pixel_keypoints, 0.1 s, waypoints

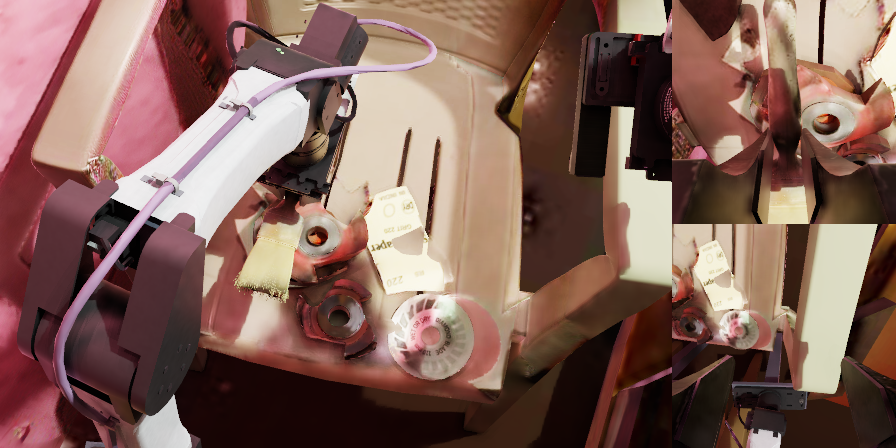R 243 -54 537, 2 -12 99, 100 5 -1, 87. L -50 -39 783, -3 16 99, 95 31 -2, 22. Camera 801, 0 -37 -93

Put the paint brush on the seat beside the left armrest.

R867408500 L407436464425458472408450470
